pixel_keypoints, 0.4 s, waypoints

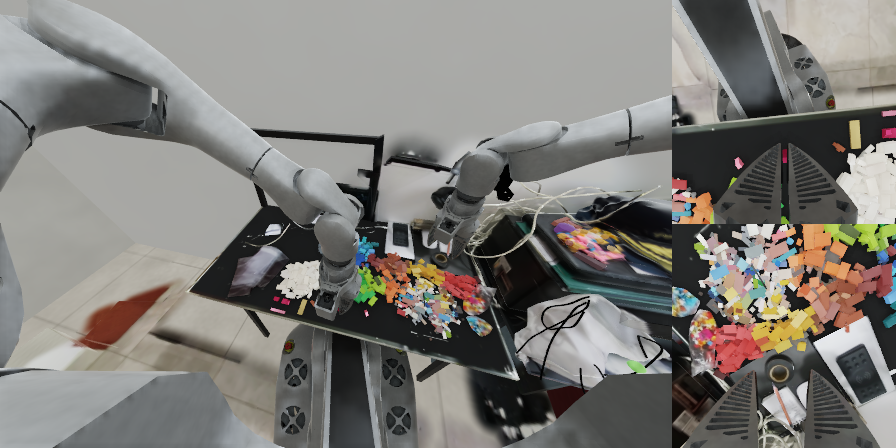R 357 84 634, 16 63 76, -69 -48 54, 70. L 8 248 548, 1 75 66, -94 -22 25, 6. Base. Camera 597, -1 -75 -67

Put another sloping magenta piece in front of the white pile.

R616504500621549496591526504 L464584530467616523472618529 B500500500
